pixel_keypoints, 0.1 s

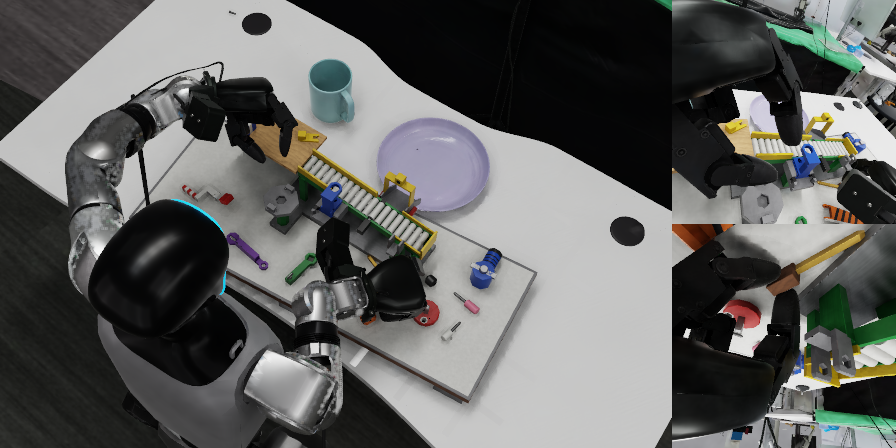R 89 97 1485, 4 20 98, 85 -53 7, 11, tips -8 76 129, -6 96 127, -48 45 62. L -95 -105 1403, 35 84 42, -94 30 18, 25, tips 5 -73 130, 6 -102 130, -40 -46 63. Camera 1383, 0 -50 -86

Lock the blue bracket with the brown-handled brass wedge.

R558575500551596500561586500t500500500i500501500 L406288500424401500450390500t500501500i500500500
